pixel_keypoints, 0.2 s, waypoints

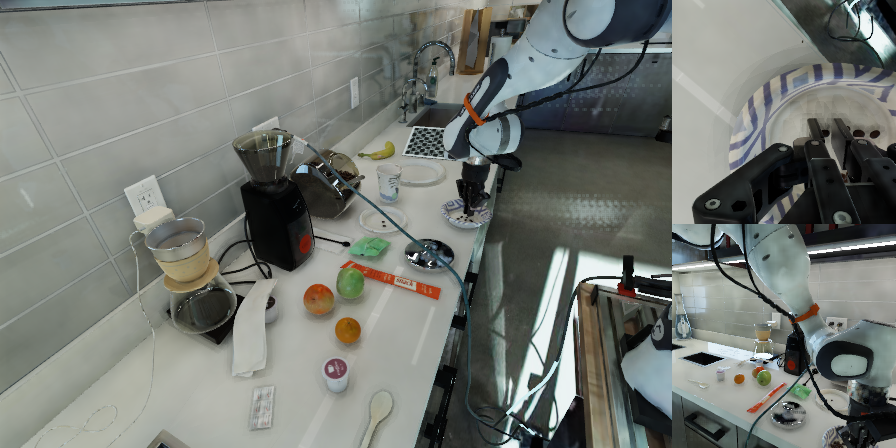R 409 -39 1051, 7 84 54, 29 50 -82, 15. Camera 593, -7 -84 -54

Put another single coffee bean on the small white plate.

R637430502629480498634485505
